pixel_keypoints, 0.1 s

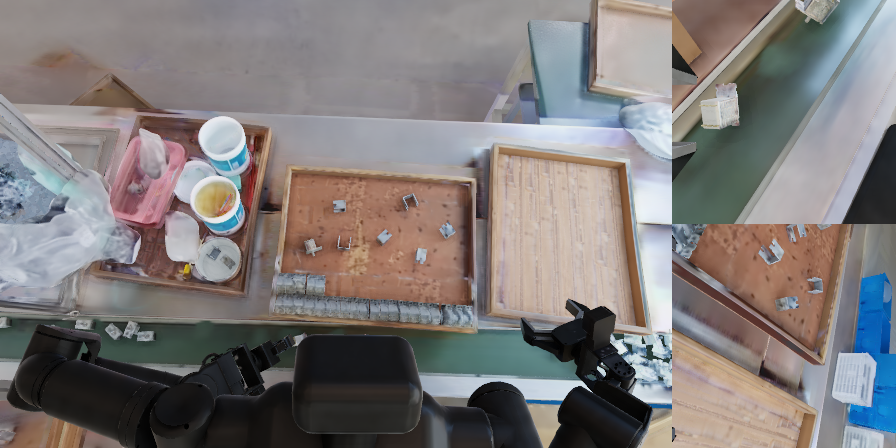R 446 184 1014, -31 -52 80, 93 -32 16, 107. L -133 298 1153, 44 -11 89, -77 47 44, 42. Camera 1227, 0 -36 -93

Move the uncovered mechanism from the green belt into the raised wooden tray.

L425704516443686516463670513
